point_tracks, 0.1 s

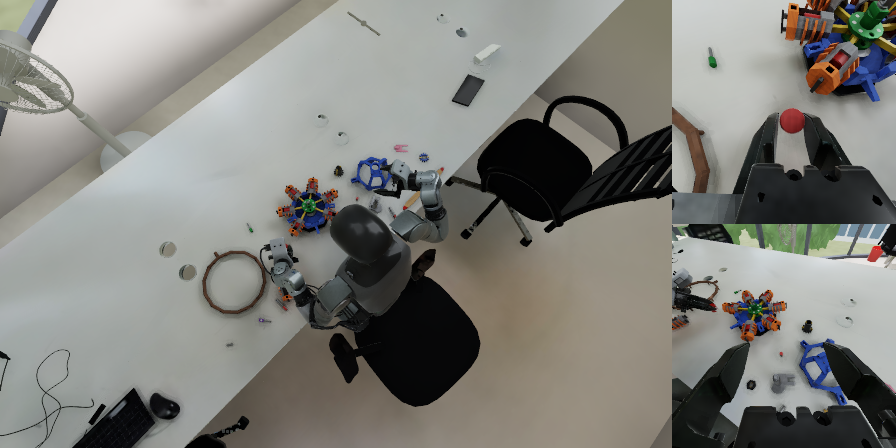R 148 -148 1133, -85 -9 53, 31 -89 34, 82. L -183 85 1218, -5 -48 87, 98 -19 -4, 25. Camera 1235, -1 -30 -95
0: (414.8, 180.8, 1.070)
1: (376.1, 193.0, 1.116)
2: (384.1, 167.5, 1.151)
10: (282.7, 267.2, 1.113)
11: (291.6, 246.3, 1.217)
12: (279.3, 248.6, 1.219)

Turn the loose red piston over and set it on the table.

0: (401.5, 186.1, 1.080)
1: (364.0, 201.4, 1.110)
2: (367.0, 173.2, 1.138)
10: (279.5, 266.6, 1.100)
11: (289.5, 243.5, 1.196)
12: (284.3, 244.5, 1.201)
